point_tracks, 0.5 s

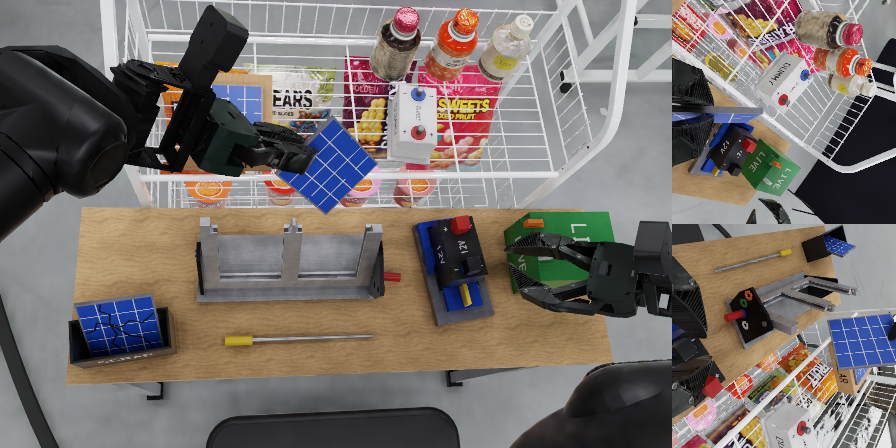R 249 53 824, -81 -11 57, 37 -86 36, 30. L -34 -92 758, 69 5 72, 54 63 -56, 6. Camera 854, 14 -32 -94
0: (608.2, 276.6, 0.755)
1: (510.4, 278.6, 0.815)
2: (520.0, 246.7, 0.833)
10: (232.7, 136.8, 0.671)
11: (314.7, 157.5, 0.750)
12: (304.2, 146.2, 0.765)

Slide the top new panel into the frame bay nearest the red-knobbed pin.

0: (608.2, 276.4, 0.755)
1: (510.4, 278.5, 0.815)
2: (520.0, 246.6, 0.833)
10: (263.2, 109.0, 0.664)
11: (327.2, 158.2, 0.751)
12: (322.2, 147.2, 0.762)
